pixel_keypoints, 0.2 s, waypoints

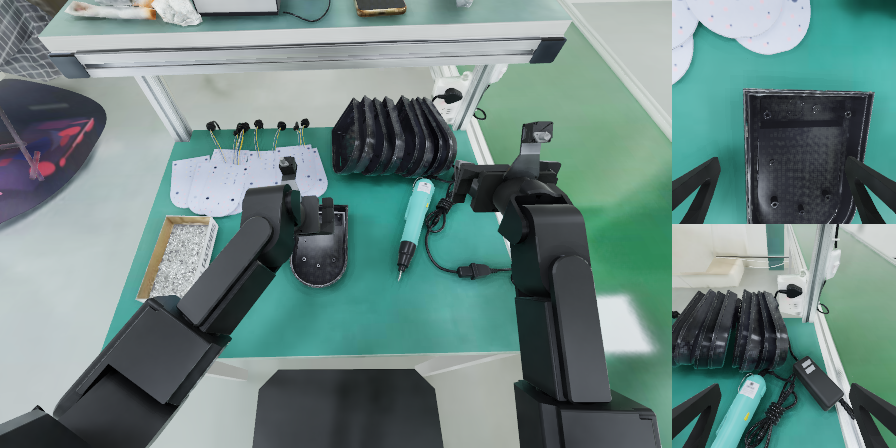R 258 -98 505, 1 -61 80, 100 -1 -2, 99. L -64 0 604, 18 16 97, 98 -8 -17, 98. Base. Camera 581, -1 -50 -87

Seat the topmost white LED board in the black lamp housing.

R686473500616415500687413500 L424459527476482523418486518 B500500500
